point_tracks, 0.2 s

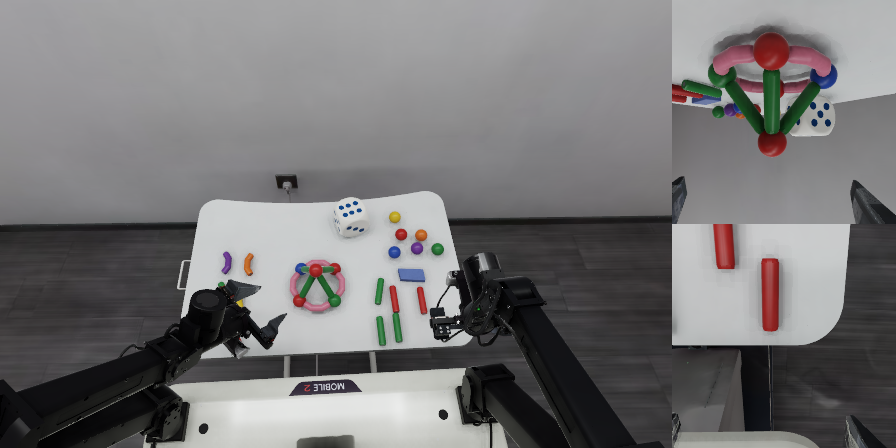R 264 216 798, 0 43 90, 100 -5 2, 82. L -145 172 838, 57 -19 80, -71 -60 37, 82. Camera 925, -1 -54 -84
0: (482.7, 315.5, 0.690)
1: (438.8, 329.4, 0.797)
2: (487.4, 326.8, 0.799)
10: (225.2, 324.7, 0.742)
11: (254.6, 287.6, 0.857)
12: (284.8, 319.1, 0.819)

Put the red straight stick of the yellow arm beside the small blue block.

0: (483.1, 315.0, 0.689)
1: (438.7, 329.0, 0.796)
2: (487.9, 326.6, 0.798)
10: (225.2, 326.7, 0.745)
11: (254.4, 291.4, 0.862)
12: (284.3, 323.4, 0.822)
